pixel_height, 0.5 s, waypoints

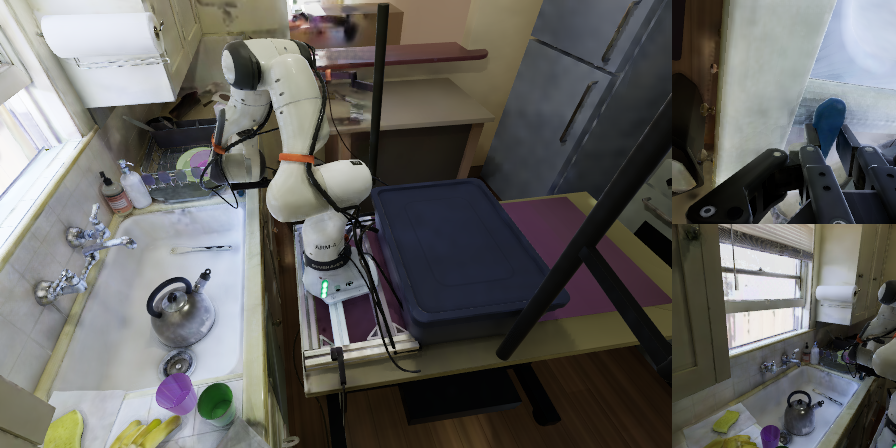R -396 838 1088, -30 91 28, -90 -17 -39, 21. Camera 865, 0 69 73, 100 0 0

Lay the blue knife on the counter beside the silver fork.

R240190027499500500515
